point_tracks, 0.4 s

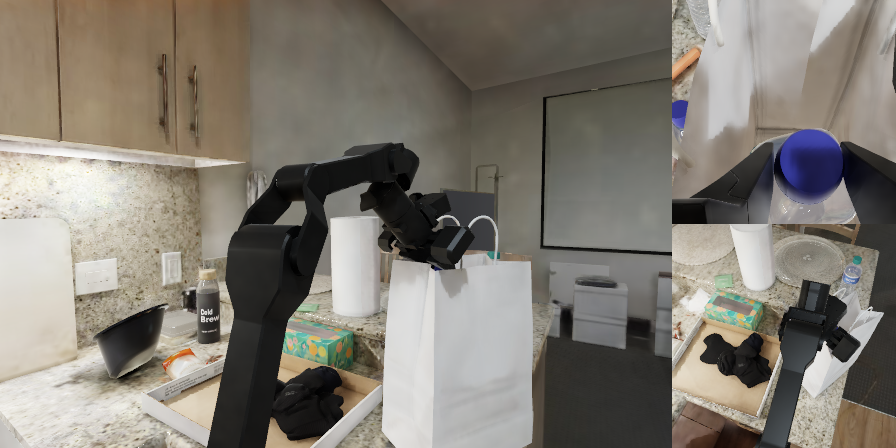R 189 76 649, 63 68 38, 48 5 -88, 27. Camera 443, -1 -100 -6
0: (404.4, 221.1, 0.603)
1: (432.7, 264.9, 0.669)
2: (451.9, 269.0, 0.628)

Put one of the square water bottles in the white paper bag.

0: (405.1, 220.7, 0.602)
1: (430.7, 264.2, 0.674)
2: (455.4, 269.3, 0.622)
